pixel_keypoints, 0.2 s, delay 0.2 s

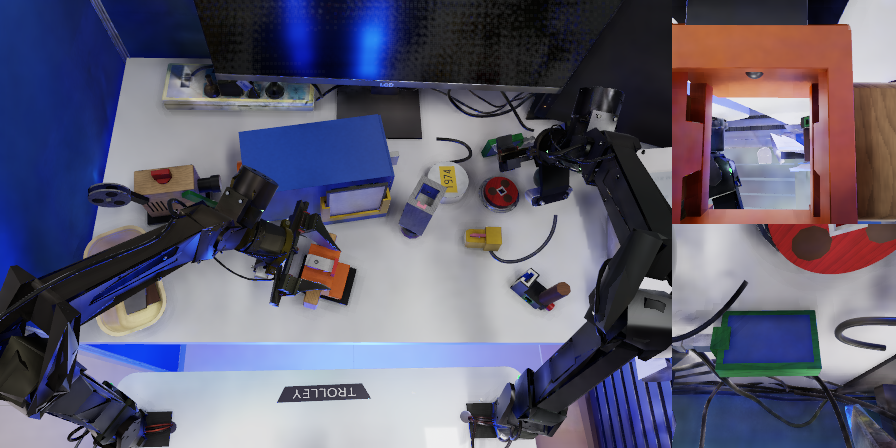R 339 -148 893, -17 -22 96, -97 23 -12, 86. L -11 71 787, 79 39 47, 26 -91 32, 62. Camera 856, 3 -37 -93

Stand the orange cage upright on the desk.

R724385500712369500656388500 L432521510500547492494582507
